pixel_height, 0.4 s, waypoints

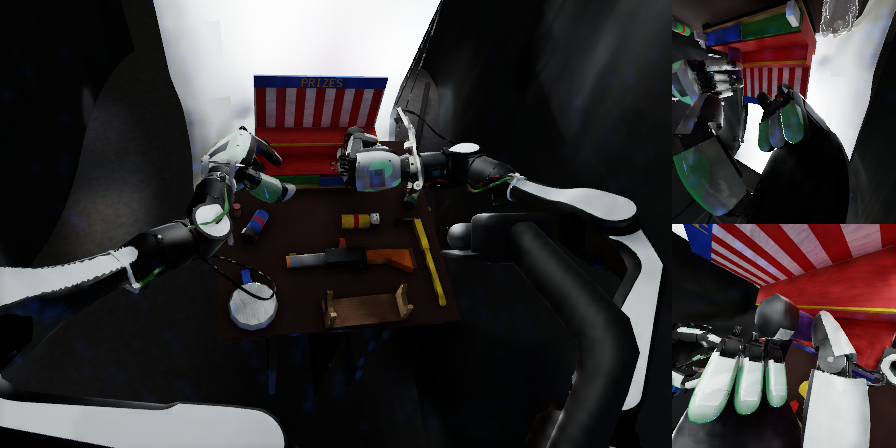R 128 692 644, -25 82 51, 90 0 44, 29, tips 46 98 68, 47 45 73, 21 76 6, 35 73 -11, 48 72 -25. L -14 632 510, 90 25 36, -38 2 93, 51, tips 30 -108 74, 31 -31 78, 20 -73 13, 36 -71 1, 49 -73 -16. Camera 800, 11 83 55, 99 -13 0

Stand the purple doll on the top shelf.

R353147119500500500471 L243209159499499504506t500500500i500500500
